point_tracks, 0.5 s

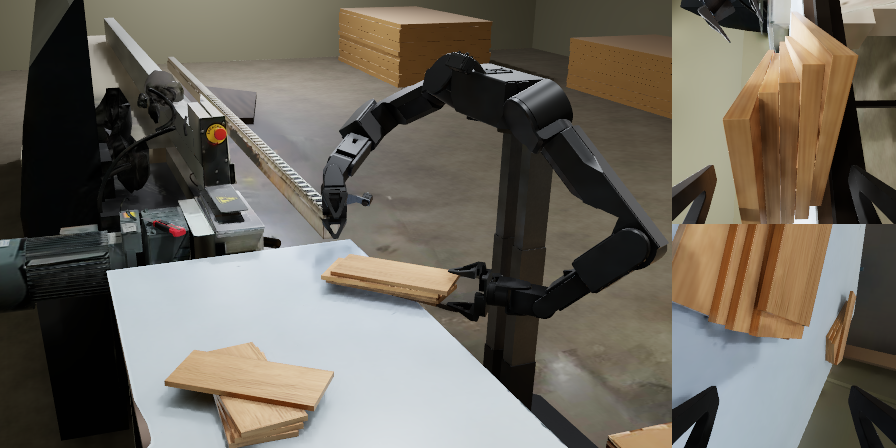R -1 3 2092, 5 77 -63, 2 -63 -77, 84. L 286 157 1911, -93 -11 36, 1 94 33, 85. Camera 835, 0 -94 -34
0: (333.8, 191.6, 2.168)
1: (335.4, 237.0, 2.132)
2: (336.2, 212.6, 2.052)
10: (501.5, 295.0, 1.867)
11: (451.7, 307.4, 1.928)
12: (453.2, 268.0, 1.893)

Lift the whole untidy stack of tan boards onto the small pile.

0: (334.3, 190.1, 2.176)
1: (335.0, 235.1, 2.139)
2: (335.0, 210.7, 2.060)
10: (483.5, 294.5, 1.880)
11: (434.3, 305.9, 1.941)
12: (436.3, 266.6, 1.906)
